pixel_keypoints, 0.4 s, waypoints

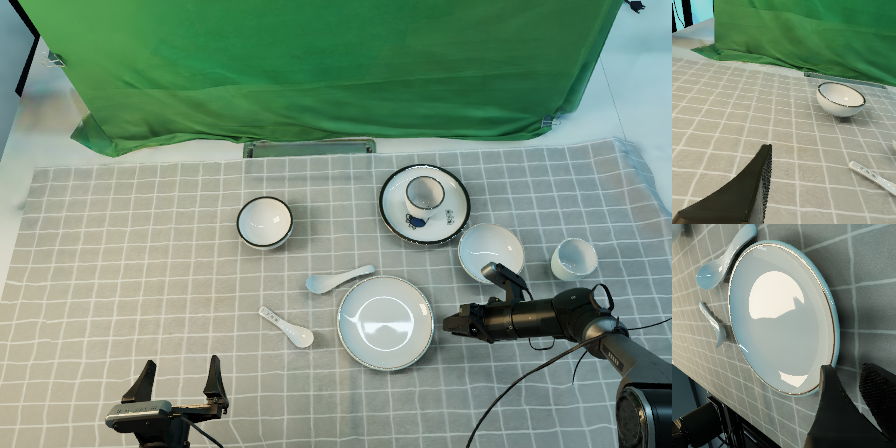R 210 181 922, -67 22 70, 72 40 57, 21. L -240 224 809, 0 -76 64, 99 -11 -12, 99. Camera 971, -2 -44 -90

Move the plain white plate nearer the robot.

R652646542589649540600658536 L331833500
